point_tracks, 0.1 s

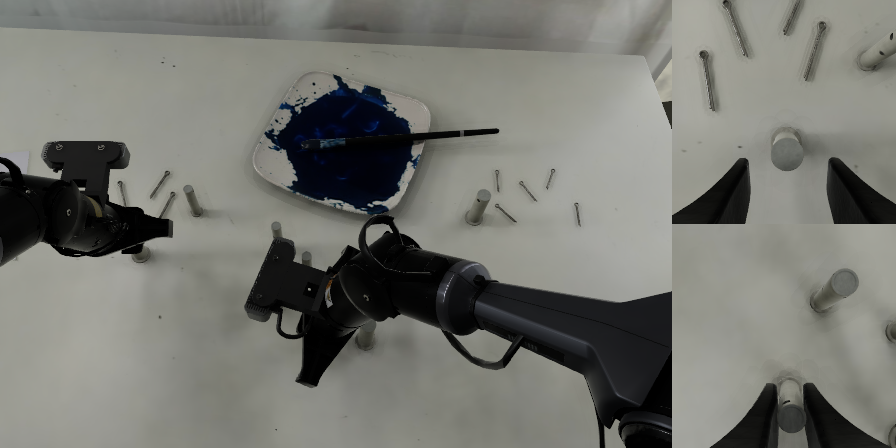R -30 124 683, -32 36 88, 32 -83 46, 13. L -274 13 710, -2 13 99, 100 0 2, 40. Camera 716, 2 -49 -87
0: (345.0, 302.3, 0.578)
1: (307.3, 337.8, 0.676)
2: (316.3, 313.2, 0.691)
10: (80.2, 222.0, 0.591)
11: (144.8, 234.3, 0.710)
12: (97.5, 234.3, 0.709)

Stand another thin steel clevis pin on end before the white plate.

0: (341.4, 301.4, 0.574)
1: (303.5, 332.0, 0.673)
2: (309.0, 317.0, 0.682)
10: (80.3, 222.0, 0.591)
11: (144.7, 234.4, 0.710)
12: (97.6, 234.3, 0.709)
